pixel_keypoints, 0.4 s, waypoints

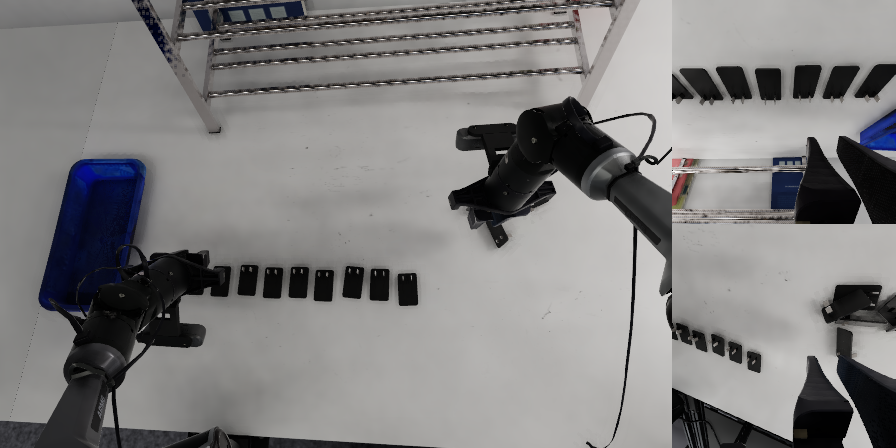R 215 -9 793, -12 43 89, 98 -11 18, 27. L -215 54 821, 16 -25 95, -99 -2 16, 26. Camera 823, -14 -39 -91

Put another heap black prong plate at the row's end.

R737403504668471491695463506 L321598500343553501374554500
